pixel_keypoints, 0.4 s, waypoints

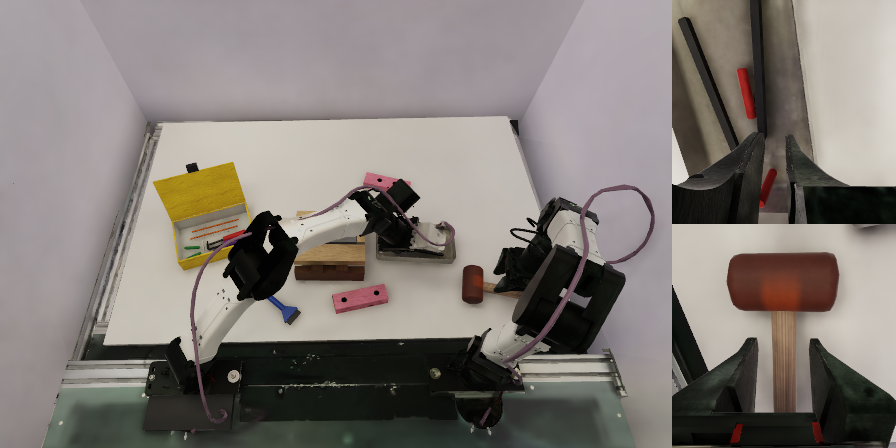R 386 130 945, -2 59 80, 20 -79 58, 45. L 162 57 1025, 57 39 72, -22 92 -33, 18. Camera 944, 0 -52 -85

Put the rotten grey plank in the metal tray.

R684542500665604498664564502 L535498440560535447560508452
